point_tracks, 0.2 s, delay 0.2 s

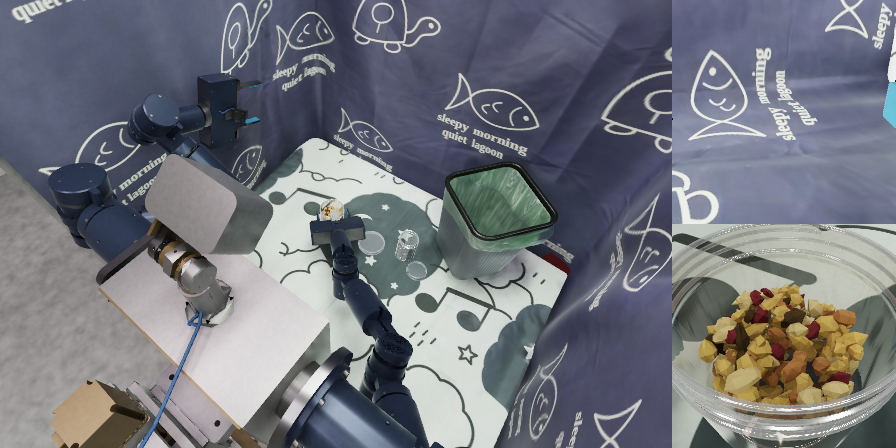R -11 -34 1219, -12 -44 89, 99 -12 8, 92. L -209 -316 955, 58 -41 70, -19 77 61, 92. Camera 1017, 0 -58 -82
0: (337.0, 230.4, 1.112)
1: (315.8, 215.8, 1.215)
2: (349.2, 212.0, 1.223)
10: (218.2, 111.5, 0.871)
11: (254.2, 122.6, 0.989)
12: (256.6, 80.6, 0.921)

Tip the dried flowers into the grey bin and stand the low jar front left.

0: (336.9, 230.4, 1.112)
1: (318.0, 215.5, 1.215)
2: (347.0, 212.2, 1.223)
10: (218.1, 111.5, 0.871)
11: (254.3, 122.3, 0.989)
12: (256.5, 80.8, 0.921)
